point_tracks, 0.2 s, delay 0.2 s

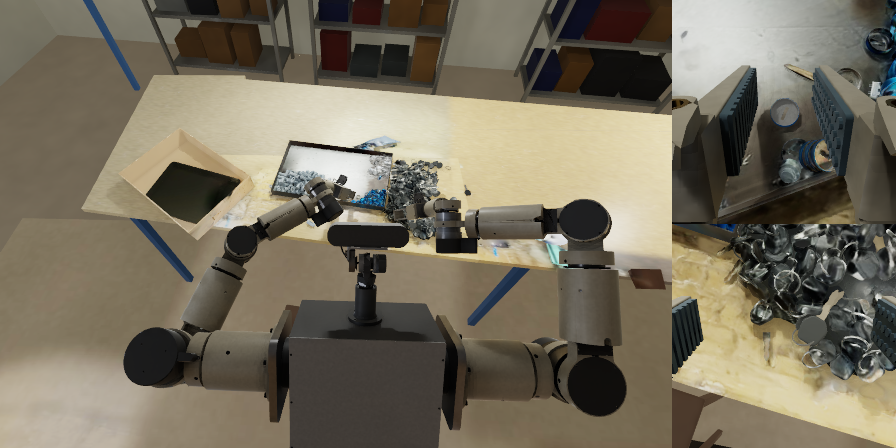R 236 -32 1107, -6 4 100, 99 -13 6, 75. L 41 -116 1281, 33 -3 94, 86 41 -29, 27. Camera 1035, -2 -55 -83
0: (422.6, 211.1, 0.988)
1: (396.3, 215.8, 1.105)
2: (425.8, 212.0, 1.110)
10: (336.4, 189.8, 1.168)
11: (352.9, 194.5, 1.274)
12: (341.8, 189.5, 1.288)

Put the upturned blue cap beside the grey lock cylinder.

0: (422.5, 211.2, 0.988)
1: (396.2, 215.8, 1.105)
2: (425.8, 212.0, 1.110)
10: (336.4, 190.9, 1.171)
11: (352.7, 195.4, 1.278)
12: (341.8, 190.6, 1.291)
